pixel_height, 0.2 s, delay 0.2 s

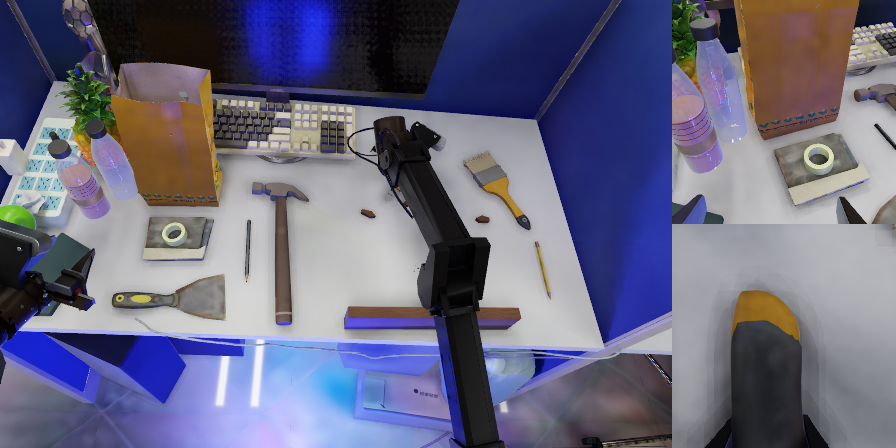R 260 835 645, 42 76 50, 77 -1 -64, 30. L -326 645 314, 27 34 90, 96 0 -28, 61. Camera 846, 9 86 51, 99 -10 0

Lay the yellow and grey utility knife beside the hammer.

R406166064499489502470 L069251201500500500499
